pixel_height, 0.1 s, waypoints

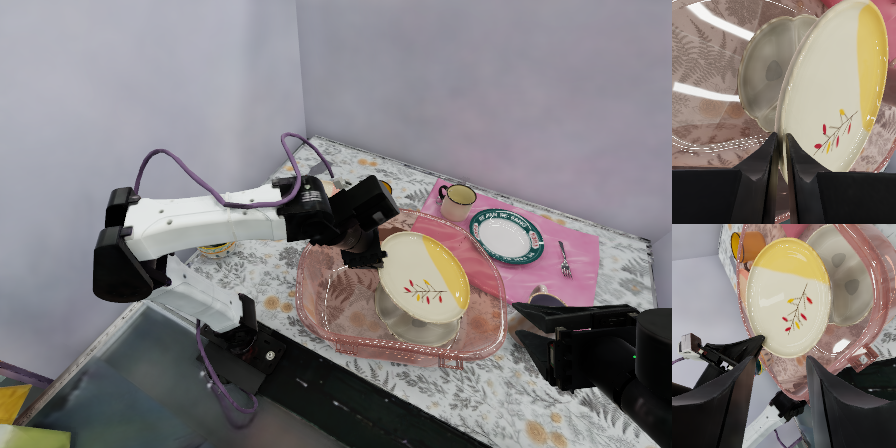R 277 428 177, 5 60 80, 18 79 -59, 39. L 86 523 340, 45 79 42, 88 -47 -6, 4. Camera 726, 0 77 64, 100 -1 0

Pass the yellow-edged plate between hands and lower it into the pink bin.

R525338272486497495501 L393259213500501487496
